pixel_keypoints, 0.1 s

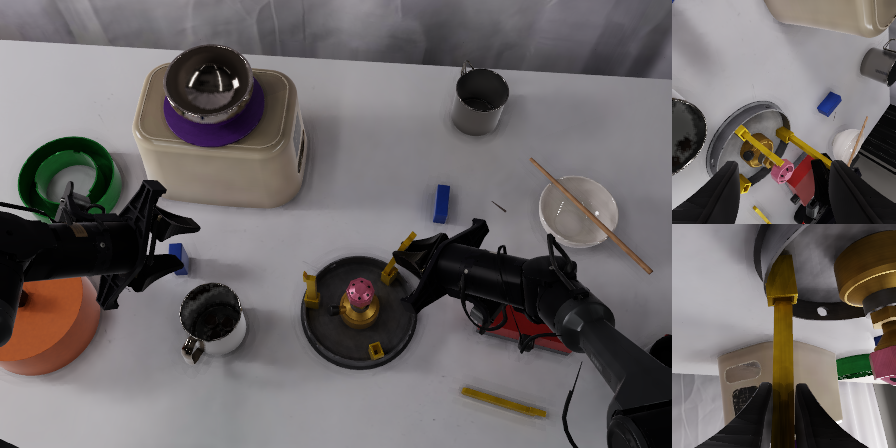R 97 42 954, -65 -15 75, -65 63 -44, 12. L -190 23 847, 60 -2 80, 44 -83 -36, 48. Camera 981, 0 -44 -90

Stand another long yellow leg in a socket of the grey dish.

R643577508578546505569560510 L256537500354492499333565501
